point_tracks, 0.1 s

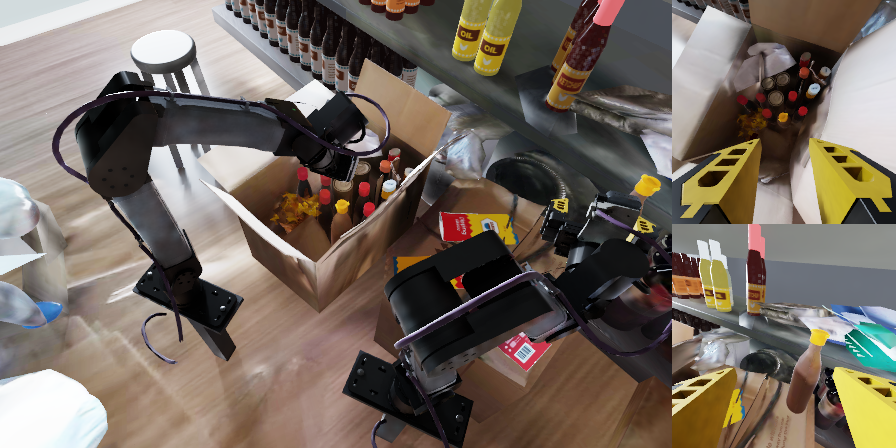R 427 -17 666, 48 -70 53, 87 29 -40, 92. L 0 -128 858, 22 -2 98, 92 33 -20, 44. Camera 1094, 0 -58 -82
0: (587.7, 269.7, 0.603)
1: (561.2, 204.0, 0.689)
2: (639.2, 223.5, 0.644)
10: (321.2, 154.1, 0.741)
11: (350.1, 167.4, 0.851)
12: (321.7, 158.1, 0.864)

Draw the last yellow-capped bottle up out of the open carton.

0: (553.3, 278.5, 0.618)
1: (525.1, 217.3, 0.712)
2: (595.1, 239.8, 0.681)
10: (324.0, 166.9, 0.772)
11: (351.8, 173.5, 0.882)
12: (323.9, 165.6, 0.894)
